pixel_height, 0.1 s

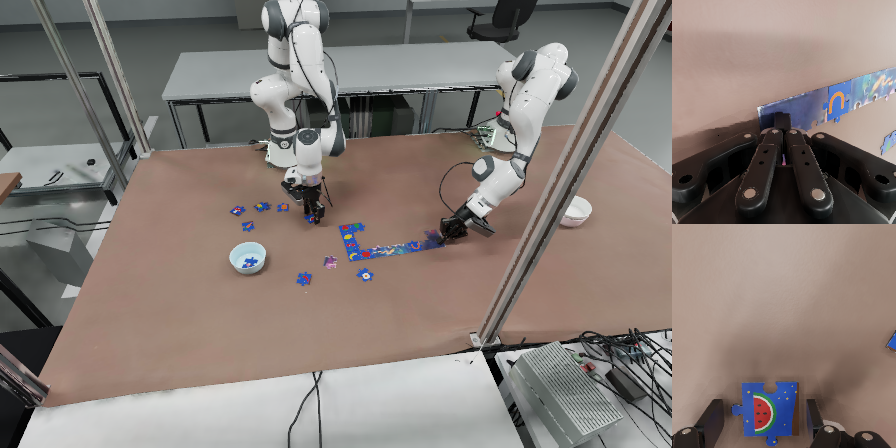R -92 976 1091, -1 100 0, -60 -1 80, 66. L 377 971 959, -56 82 -8, -81 -57 -11, 0. Camera 987, 0 68 73, 100 0 0

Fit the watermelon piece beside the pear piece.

R312217010500501499499 L440241011500500500499
